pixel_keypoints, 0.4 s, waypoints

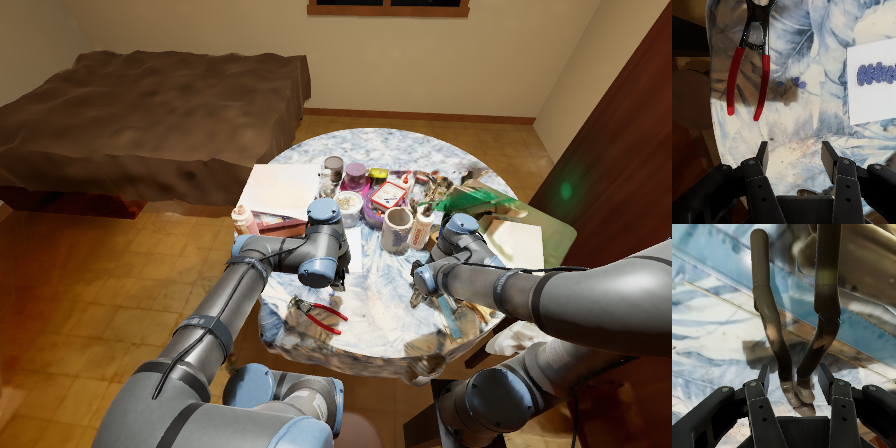R 289 230 998, -20 75 63, 64 59 -50, 52. L 24 169 888, 16 64 75, 21 -76 61, 55. Camera 937, -2 -64 -77

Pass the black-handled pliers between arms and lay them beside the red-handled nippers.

R599567503580596492588606512 L501550500510569497505598503
